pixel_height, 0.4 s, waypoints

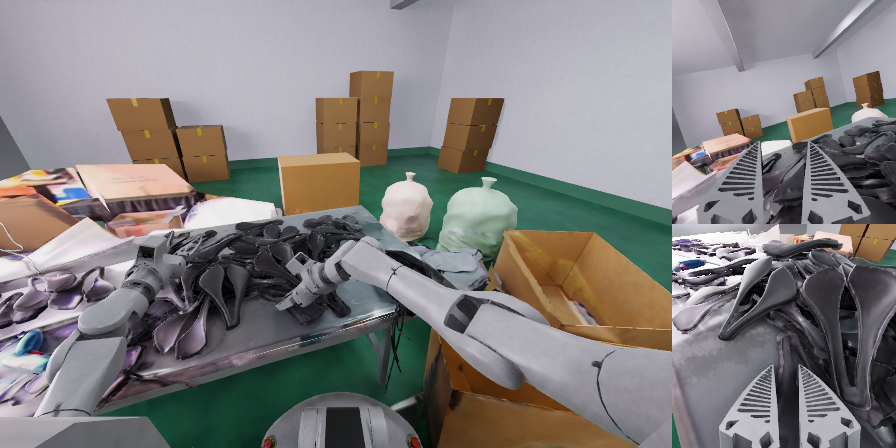R -169 597 596, -62 72 30, 44 0 90, 36. L -463 388 655, -9 1 100, 96 26 9, 71. Base. Camera 614, 0 46 89, 100 0 0

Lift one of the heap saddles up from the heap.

R284302018500500500464 L186237227500500500499 B500500500
